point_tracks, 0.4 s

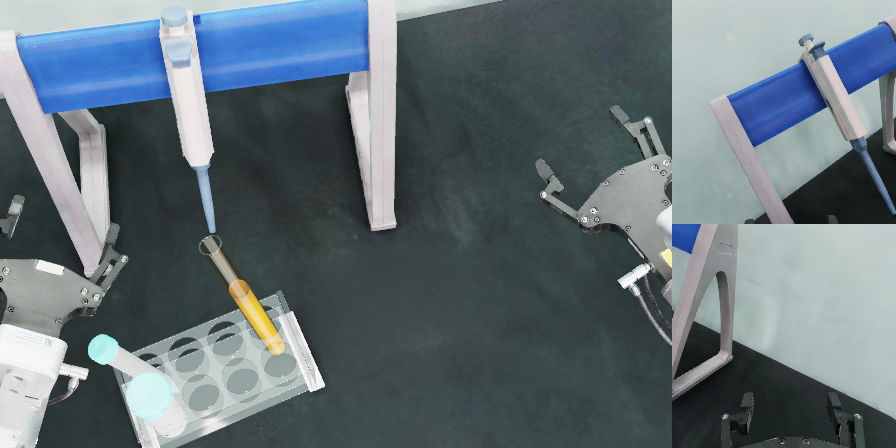R 215 -65 735, -50 -76 42, 81 -58 -10, 70. L -224 3 696, 12 -87 48, 91 29 29, 70. Camera 775, 0 -41 -91
0: (678.0, 256.9, 0.684)
1: (542.3, 179.6, 0.739)
2: (629.3, 118.1, 0.730)
10: (18.4, 367.5, 0.638)
11: (117.0, 243.7, 0.709)
12: (6.5, 212.2, 0.683)

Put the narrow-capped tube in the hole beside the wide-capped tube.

10: (-25.6, 349.7, 0.588)
11: (94.7, 235.8, 0.667)
12: (-4.2, 195.1, 0.651)
